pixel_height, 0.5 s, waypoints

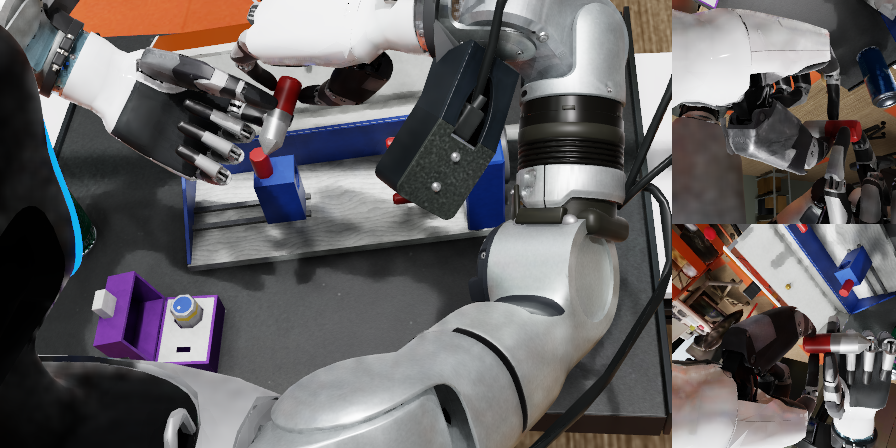R -114 479 462, -37 89 29, -88 -43 20, 18, tips 11 87 182, 0 120 181, -11 83 117, -28 85 117, -46 87 119. L -119 483 448, 89 -19 -41, -30 -93 -22, 17, tips 6 -86 182, -4 -121 179, -16 -83 118, -33 -83 117, -51 -87 118. Camera 740, -13 81 57, 99 16 0

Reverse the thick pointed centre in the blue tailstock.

R287093260500499500482t500500500m500500500 L281109257500500500517t500504501i500496501r500500500
